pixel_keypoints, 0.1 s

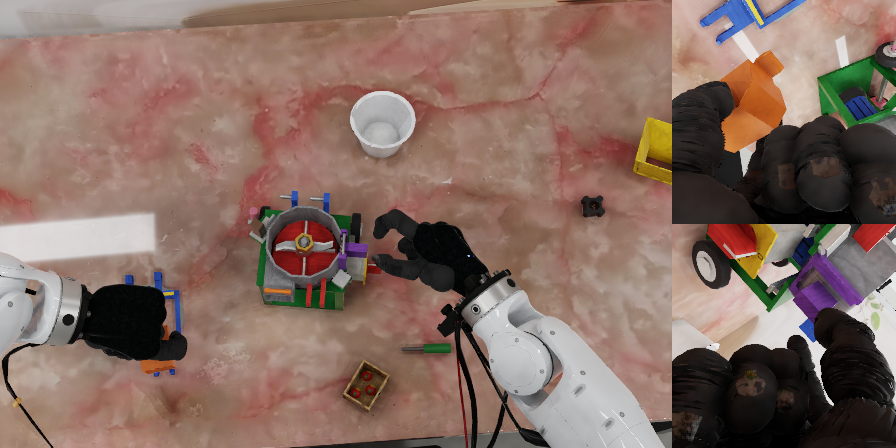R 57 29 1112, -99 0 14, -5 93 -35, 20, tips 14 -129 196, 10 -163 196, 8 -122 129, 21 -120 123, 32 -118 111. L -243 154 1099, 3 52 86, 97 -24 11, 38, tips -12 118 190, -12 171 193, -1 122 126, 9 123 120, 18 125 100. Camera 1214, 0 -35 -94

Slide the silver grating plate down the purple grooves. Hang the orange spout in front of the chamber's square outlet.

R641531494551508495550554493t500500500i500500500 L354588485388650483350656486t500500500i500500500m500500500r500500500
